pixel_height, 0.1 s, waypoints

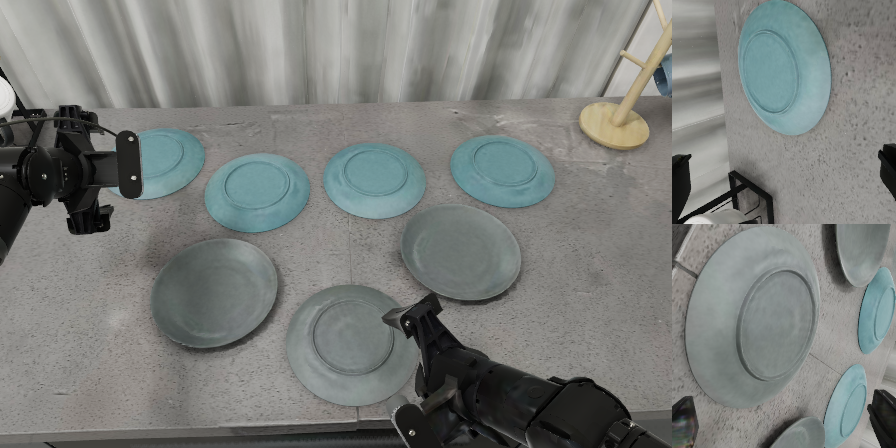R 86 552 244, -48 66 58, -42 -75 51, 98. L -330 506 497, -7 68 73, 6 73 -68, 98. Camera 657, 0 78 62, 100 0 0

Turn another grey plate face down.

R448313099505526502501 L099171150499500500501
